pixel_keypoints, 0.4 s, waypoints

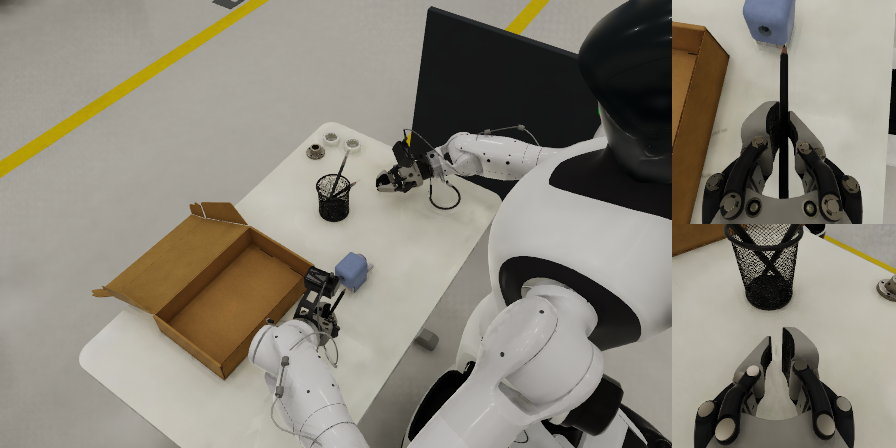R 119 -101 1479, -92 37 13, -21 -76 62, 10. L -15 199 1186, 34 -12 93, 89 35 -28, 7. Camera 1126, 0 -64 -77

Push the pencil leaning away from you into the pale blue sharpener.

R585423508545452511543445507 L471665498496646499488640497
